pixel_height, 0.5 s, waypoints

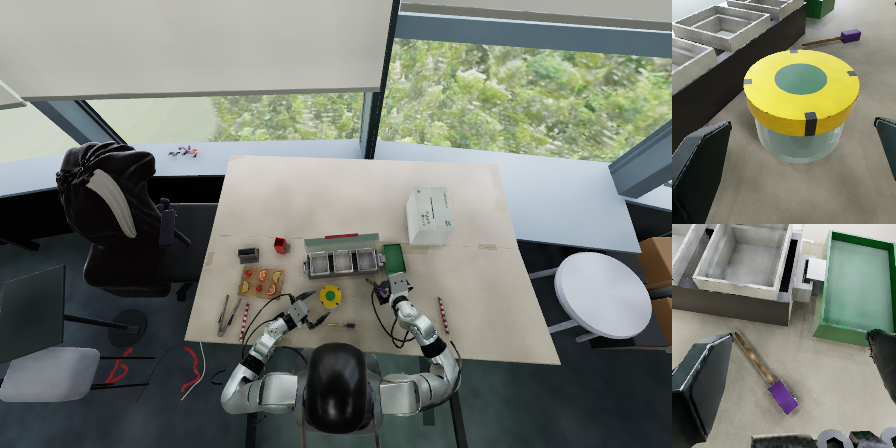R 161 975 253, -24 57 79, 96 2 28, 79. L -63 1000 182, 80 25 55, 57 -1 -82, 81. Camera 1050, -1 90 43, 100 1 0

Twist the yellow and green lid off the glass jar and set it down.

R347297078505428502501 L320303050500500500501
